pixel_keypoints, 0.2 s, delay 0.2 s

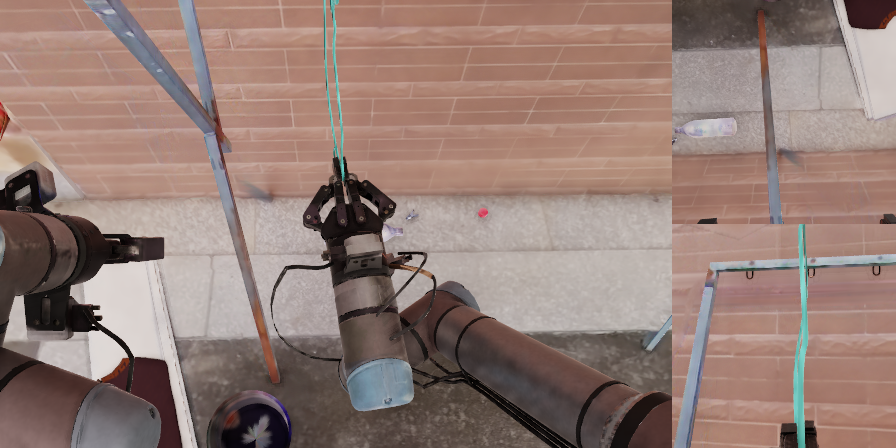R 7 -79 709, -16 -90 40, 99 -13 9, 5. L -286 29 662, 2 1 100, -100 -1 2, 88. Camera 1631, 0 -49 -87

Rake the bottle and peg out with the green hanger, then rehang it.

R514494586495377542508374541
